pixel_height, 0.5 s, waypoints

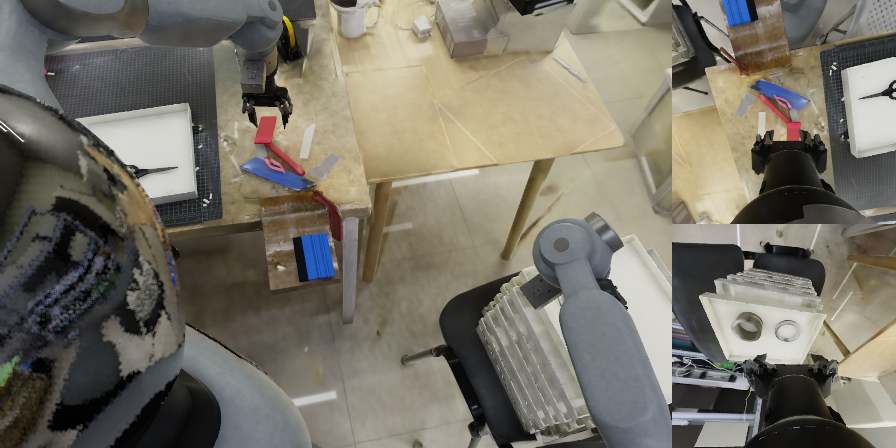R 464 851 394, 51 82 26, -44 0 90, 101. L -145 876 786, 0 100 8, -100 0 4, 60. Camera 950, 0 86 52, 100 0 0

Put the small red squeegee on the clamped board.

R595282100500500500501 L265107075512504502499
